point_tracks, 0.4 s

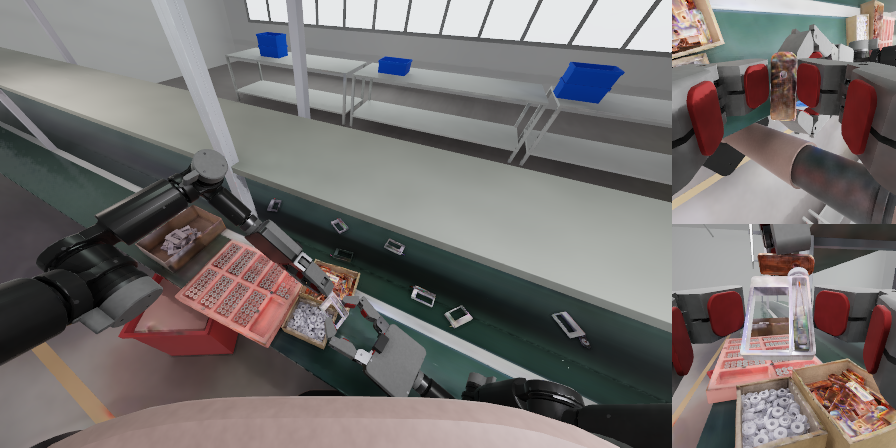R -6 246 653, -78 -56 29, 61 -55 57, 33. L -31 191 650, 65 68 34, 55 -11 -83, 22. Base. Camera 880, 1 -69 -73
0: (368.0, 337.9, 0.618)
1: (328.3, 315.9, 0.638)
2: (339.4, 302.0, 0.668)
10: (295.9, 264.2, 0.609)
11: (329.2, 291.1, 0.632)
12: (321.9, 289.2, 0.667)
base: (0.000, 0.000, 0.000)

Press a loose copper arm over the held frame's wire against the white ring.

0: (368.0, 337.9, 0.617)
1: (329.3, 314.6, 0.640)
2: (338.6, 303.0, 0.665)
10: (295.8, 263.4, 0.609)
11: (329.0, 290.2, 0.633)
12: (321.8, 288.2, 0.667)
